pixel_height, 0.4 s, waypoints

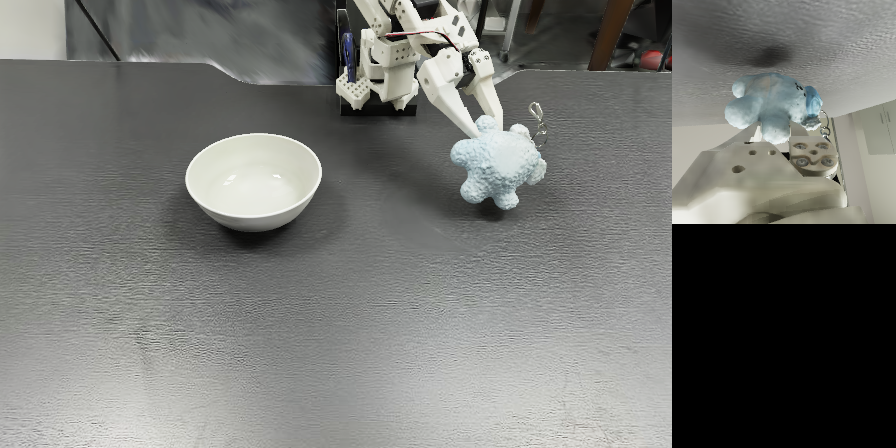R 168 334 508, 42 53 -74, 90 -13 42, 16. Camera 416, 1 68 73, 100 -2 0

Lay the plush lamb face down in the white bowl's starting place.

R488140064500499500484
